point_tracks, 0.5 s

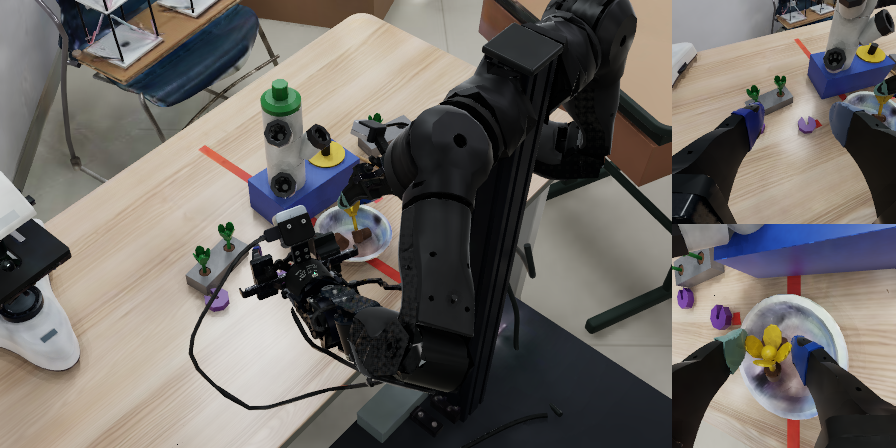R 24 -36 1436, -67 49 55, 57 -13 81, 35. L -82 26 1206, -41 -43 80, 90 -32 29, 52. Camera 1126, 0 -67 -74
0: (402.1, 163.4, 1.370)
1: (340.7, 203.8, 1.414)
2: (359.5, 200.2, 1.459)
10: (310.7, 284.9, 1.110)
11: (300.9, 234.4, 1.217)
12: (253.2, 251.3, 1.196)

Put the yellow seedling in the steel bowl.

0: (401.9, 171.6, 1.382)
1: (341.3, 211.2, 1.427)
2: (359.6, 207.7, 1.471)
10: (310.6, 284.8, 1.110)
11: (300.9, 234.1, 1.217)
12: (252.9, 251.2, 1.196)
